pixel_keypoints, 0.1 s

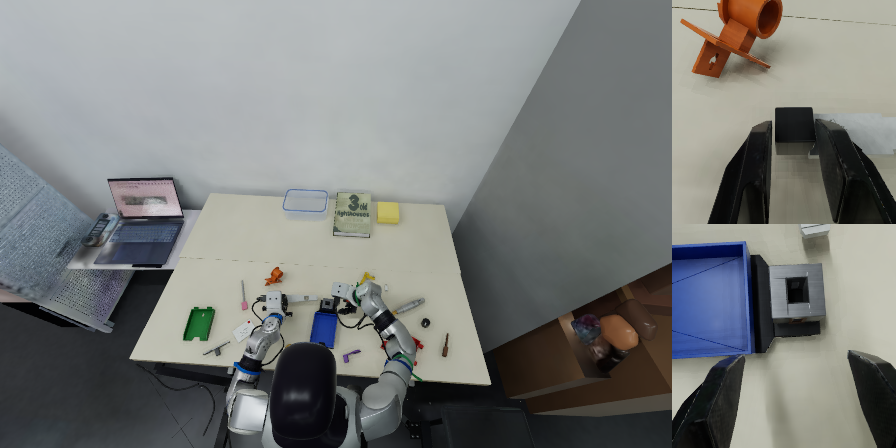R 18 286 994, -51 45 73, 19 -78 60, 56. L -199 275 1026, 2 -35 94, 100 -3 -3, 22. Camera 1021, -2 -62 -79

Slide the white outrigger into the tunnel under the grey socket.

R520602503501629506504604500 L438645508449612506444611506
